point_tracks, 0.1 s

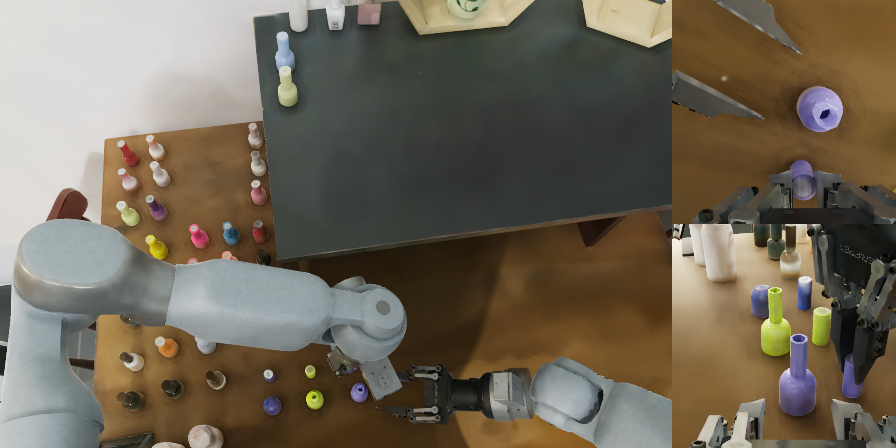R 81 292 919, -88 13 46, 9 -90 42, 44. L 33 251 951, 0 42 91, -90 39 -18, 16. Camera 995, 0 -42 -91
0: (451.2, 394.8, 0.864)
1: (382.1, 413.3, 0.906)
2: (384.0, 374.5, 0.933)
10: (356.9, 351.1, 0.842)
11: (345.5, 369.6, 0.948)
12: (363.7, 360.6, 0.954)

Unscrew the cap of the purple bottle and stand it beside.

0: (458.2, 394.0, 0.851)
1: (387.4, 412.9, 0.892)
2: (389.4, 372.6, 0.920)
10: (356.2, 349.8, 0.843)
11: (341.1, 370.4, 0.947)
12: (366.8, 357.5, 0.957)
